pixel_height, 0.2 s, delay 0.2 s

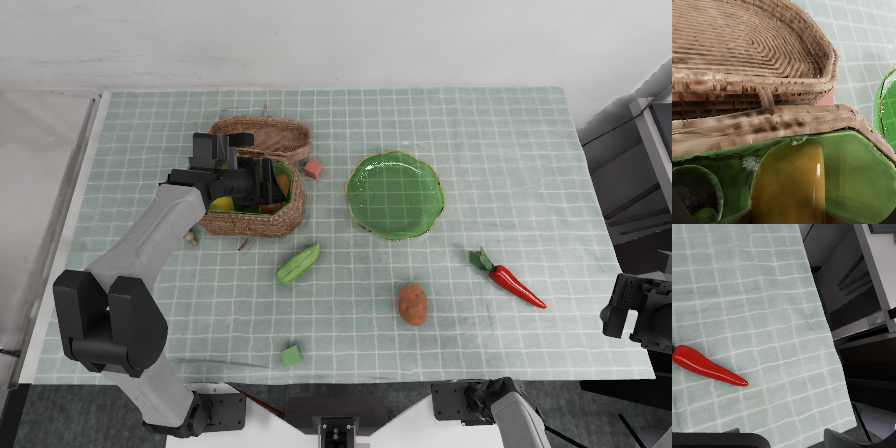R 495 547 17, 33 82 46, 94 -25 -23, 74. L -157 696 306, 50 76 42, 87 -45 -22, 55. Camera 755, 0 94 33, 100 0 0

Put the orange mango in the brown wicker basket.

R632322208 L272200055499500500459
